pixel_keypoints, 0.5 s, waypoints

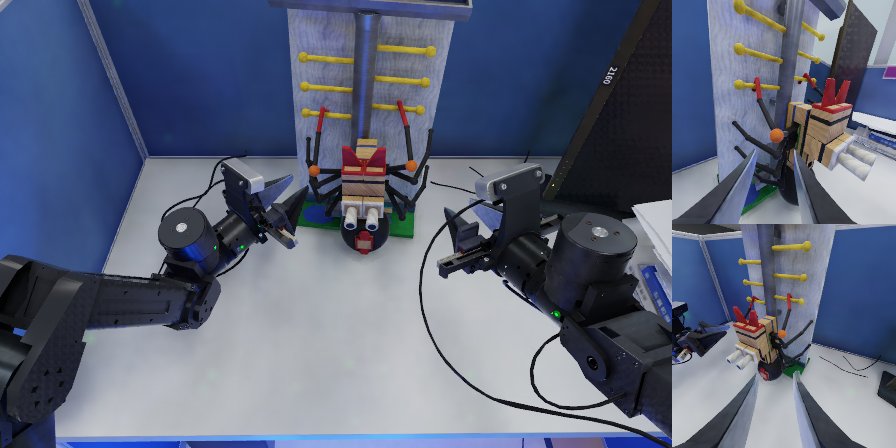R 164 -17 591, -42 -54 73, 91 -31 29, 36. L -63 -58 710, 71 -62 33, 68 47 -56, 37. Camera 703, 1 -65 -76

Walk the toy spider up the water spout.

R693565500609490501643472499 L417496520486436520465415516
